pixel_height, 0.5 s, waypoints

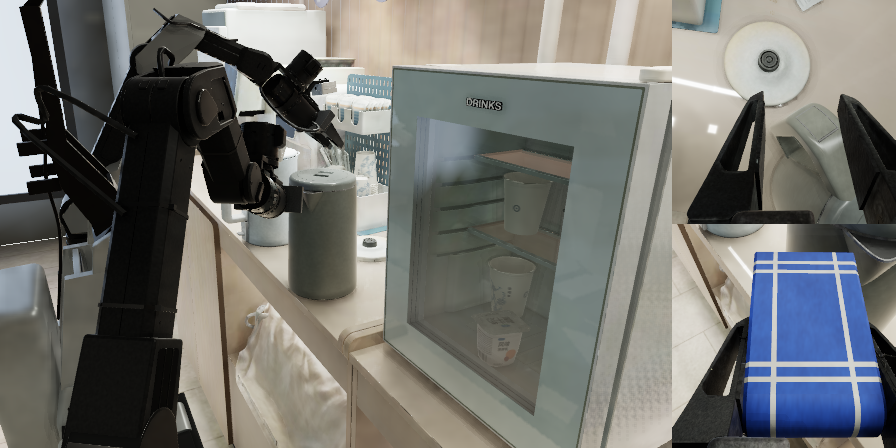R -99 278 893, 10 39 91, 99 1 -12, 52. L -3 217 1138, 61 70 37, 63 -13 -77, 36. Camera 494, 0 33 94, 100 -1 0

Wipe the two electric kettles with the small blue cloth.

R278204216500500500459 L317149261502543485501
